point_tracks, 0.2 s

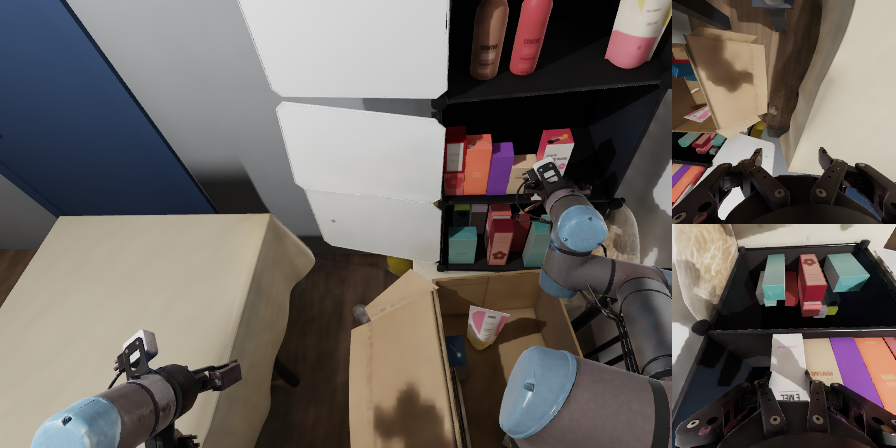R 531 -113 1006, 26 -42 87, -96 -3 27, 51. L -220 254 710, 16 9 98, -98 16 14, 88. Camera 1254, -20 -58 -79
0: (559.9, 195.8, 0.901)
1: (564.9, 178.7, 0.996)
2: (533.3, 178.6, 1.015)
10: (173.0, 390.0, 0.592)
11: (182.8, 371.7, 0.718)
12: (239.7, 364.8, 0.702)

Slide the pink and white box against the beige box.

0: (557.9, 196.3, 0.904)
1: (559.9, 179.0, 1.001)
2: (534.9, 179.0, 1.016)
